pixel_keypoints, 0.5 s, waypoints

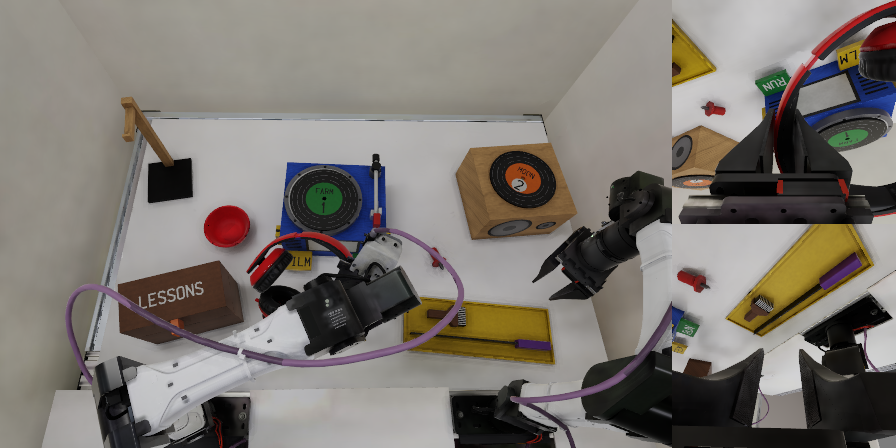R 394 113 719, -11 45 89, 63 72 -28, 36. L 22 134 694, 11 -14 98, -91 -42 4, 16. Camera 887, 2 -41 -91

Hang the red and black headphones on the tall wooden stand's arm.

R767630538713624540719672528 L492549441495474414507473409
